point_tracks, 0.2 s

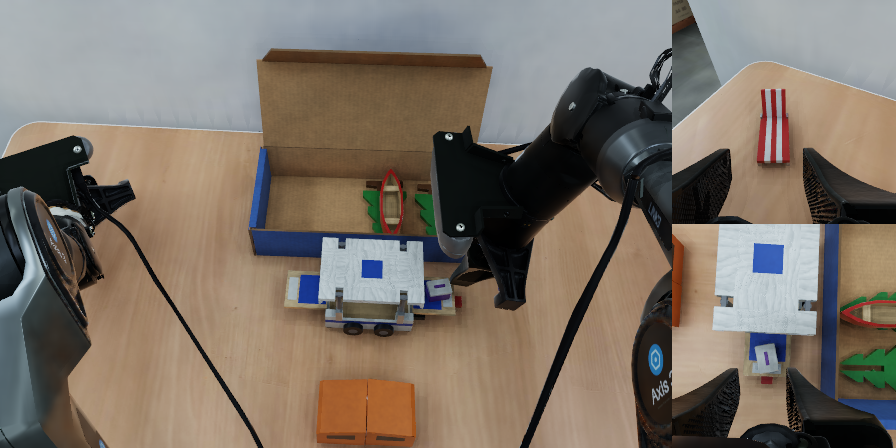R 126 38 639, -34 52 78, 2 -83 56, 32. L -331 -34 750, -37 -32 87, 90 -37 25, 47. Camera 655, 0 -56 -83
0: (528.4, 195.9, 0.545)
1: (462.5, 283.8, 0.624)
2: (457.7, 239.9, 0.653)
10: (58.0, 228.1, 0.646)
11: (87.1, 186.1, 0.759)
12: (30.7, 206.0, 0.742)

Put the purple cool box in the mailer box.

0: (512.6, 209.5, 0.567)
1: (453.6, 295.8, 0.645)
2: (445.4, 253.2, 0.674)
10: (58.1, 228.2, 0.646)
11: (86.8, 186.4, 0.759)
12: (31.1, 206.1, 0.742)
